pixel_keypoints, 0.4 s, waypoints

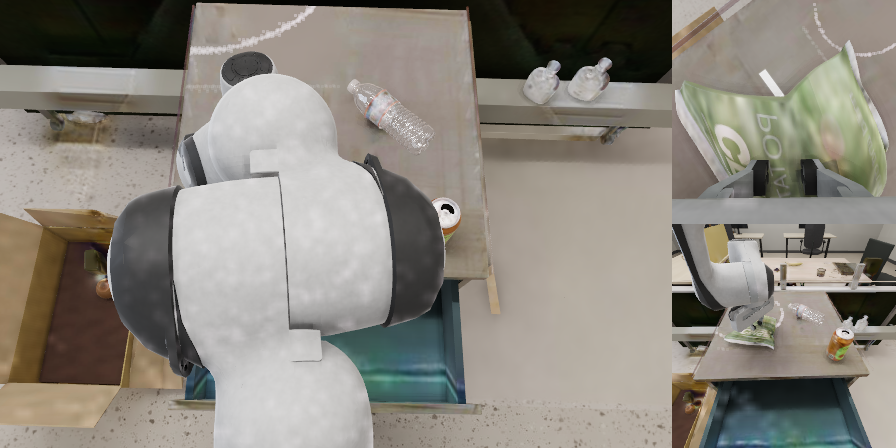R -124 -118 925, -2 32 95, 60 -75 26, 27. Camera 901, 0 -31 -95

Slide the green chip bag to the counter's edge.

R426442462432504462451471464
